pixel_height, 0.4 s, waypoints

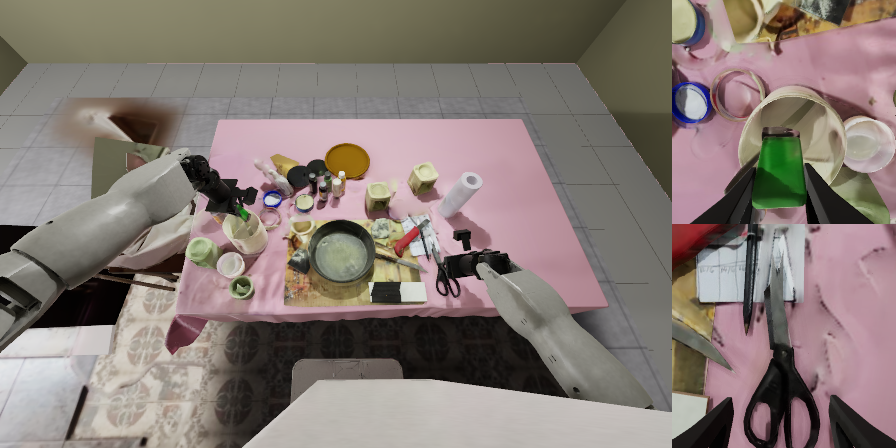R 385 835 293, -7 93 36, 99 1 16, 60. L -289 705 417, 23 97 4, -16 8 -98, 29. Base. Head 0 62. Camera 930, 1 89 46, 100 -1 0

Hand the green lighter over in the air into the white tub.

R445264046498499498487 L230221199480518529471 B500500500
